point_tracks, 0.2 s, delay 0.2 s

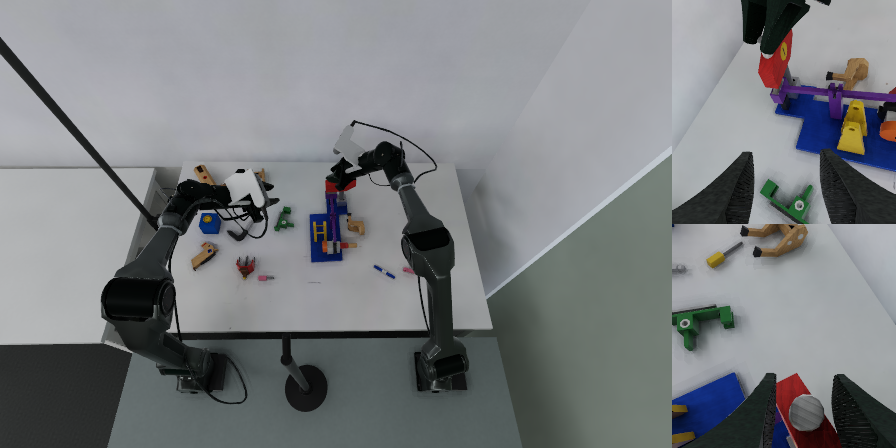R -8 -147 1028, -66 11 74, 39 -80 47, 34. L -172 -77 911, 67 -10 74, 40 88 -24, 40. Camera 980, 1 -50 -87
0: (362.4, 165.3, 0.939)
1: (329.8, 181.6, 1.016)
2: (337.0, 168.3, 1.041)
10: (230.3, 196.7, 0.823)
11: (275.0, 204.7, 0.904)
12: (266.8, 185.0, 0.918)

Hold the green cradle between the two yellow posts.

0: (375.7, 162.1, 0.900)
1: (341.1, 179.4, 0.977)
2: (348.5, 165.6, 1.003)
10: (238.4, 195.3, 0.837)
11: (277.8, 206.4, 0.929)
12: (266.8, 190.1, 0.950)
